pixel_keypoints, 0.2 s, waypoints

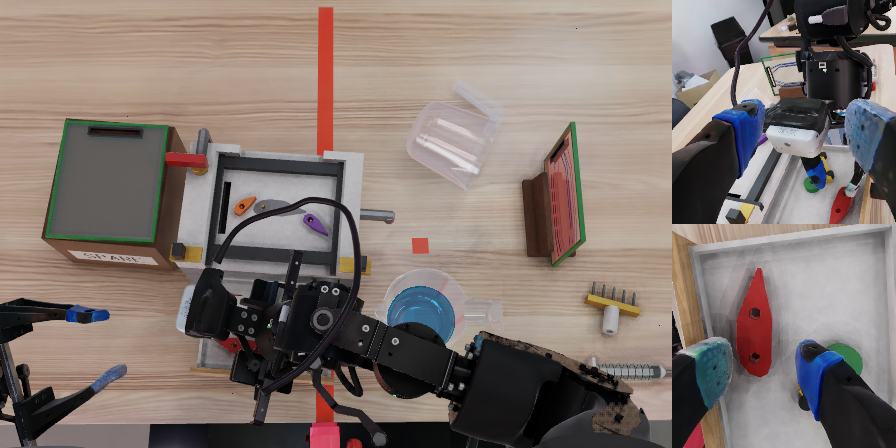R -90 122 801, -41 19 89, 21 -93 29, 31. L -183 97 621, 96 -27 2, 27 96 0, 41. Camera 896, 0 -29 -96

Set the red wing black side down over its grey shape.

R451666508406715506419639508 L139738500285728500267629500
